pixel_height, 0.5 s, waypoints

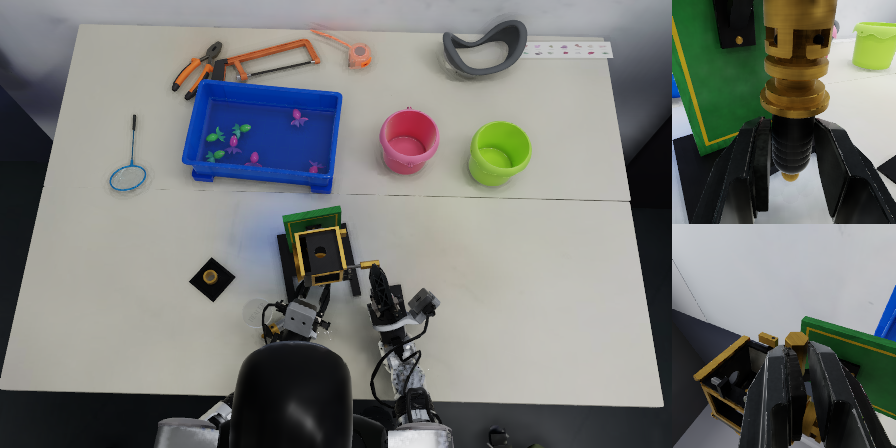R 75 934 265, -27 -51 81, -6 85 52, 13. L -20 1002 263, 36 2 93, 93 1 -36, 25. Camera 1079, 1 94 35, 100 -1 0

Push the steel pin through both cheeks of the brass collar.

R375269145500500500487 L320279084500500500475
